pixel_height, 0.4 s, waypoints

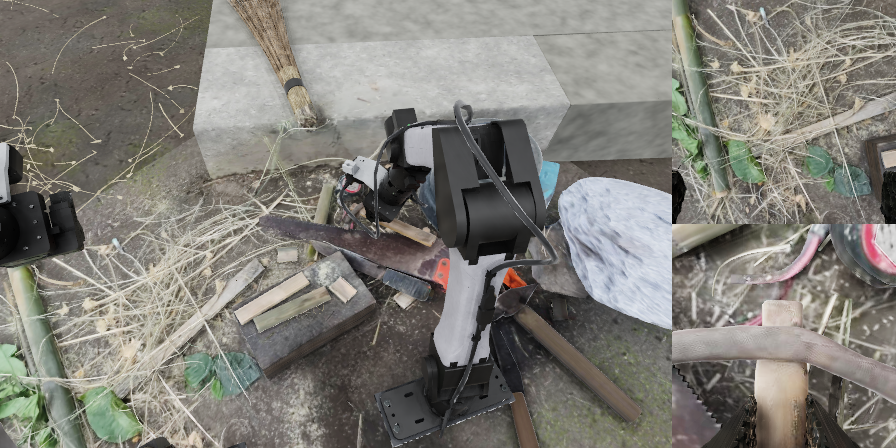R 78 727 519, -28 95 13, 53 4 84, 24. L -352 439 268, -15 90 42, 94 0 33, 94. Camera 795, 0 83 56, 100 0 0

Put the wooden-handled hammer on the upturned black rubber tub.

R385171174514515496476 L035245356
